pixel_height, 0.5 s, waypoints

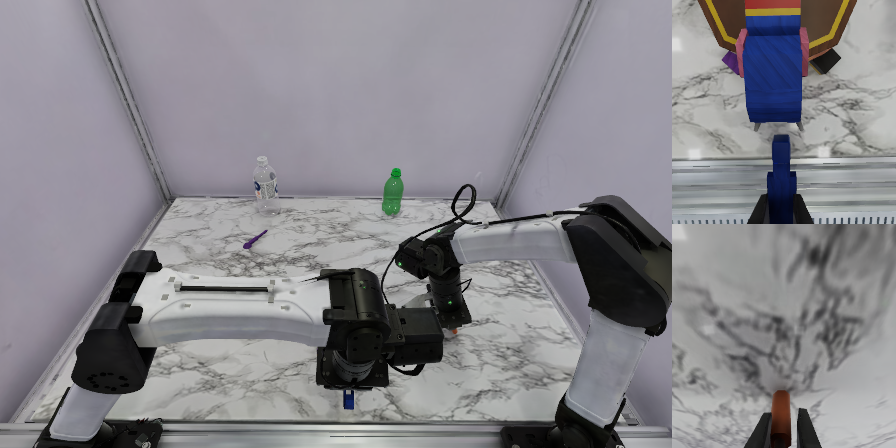R 261 623 406, 30 95 2, -3 -1 100, 12. L 28 532 250, -1 97 24, 100 2 -2, 16. Camera 659, 1 64 77, 100 -1 0

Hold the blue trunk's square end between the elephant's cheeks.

R441327021499502512498 L349374127500500500484
